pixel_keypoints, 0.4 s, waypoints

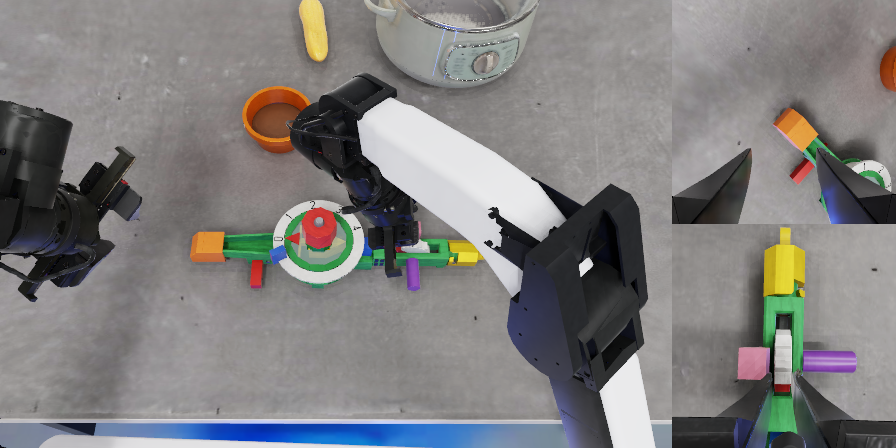R 87 16 713, 36 43 83, -1 89 -46, 11. L -234 6 606, 13 6 99, 61 -79 -3, 40. Camera 706, 2 -46 -89

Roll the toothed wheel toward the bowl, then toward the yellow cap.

R538459514565512510566540513 L214496501303473501267544501
